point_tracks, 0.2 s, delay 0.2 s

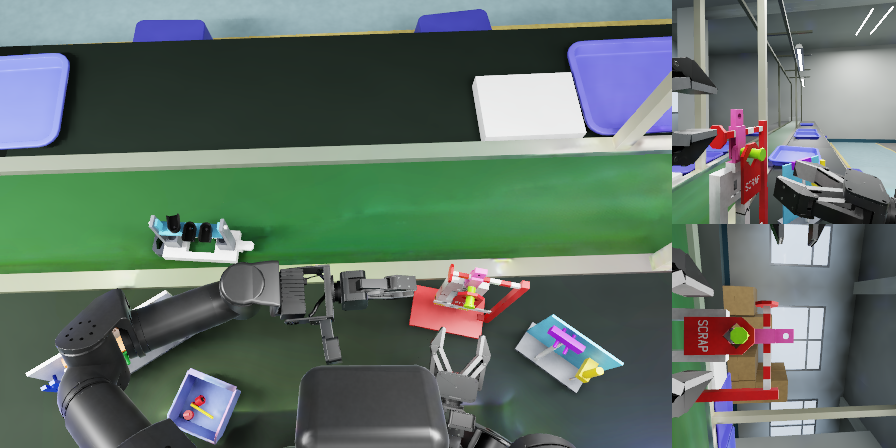R 247 216 1026, 20 -96 18, 98 19 -9, 69. L 130 115 962, 100 -7 1, 1 38 93, 33. Camera 1252, -2 -38 -92
0: (452.1, 397.3, 1.004)
1: (439.5, 329.8, 1.030)
2: (485.1, 339.3, 1.022)
10: (341.4, 291.8, 0.960)
11: (405.2, 290.7, 0.987)
12: (408.4, 282.9, 0.937)

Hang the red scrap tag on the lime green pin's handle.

0: (452.1, 399.9, 1.000)
1: (439.1, 332.0, 1.026)
2: (485.3, 341.7, 1.018)
10: (341.5, 291.8, 0.960)
11: (405.2, 290.7, 0.987)
12: (408.5, 282.9, 0.937)
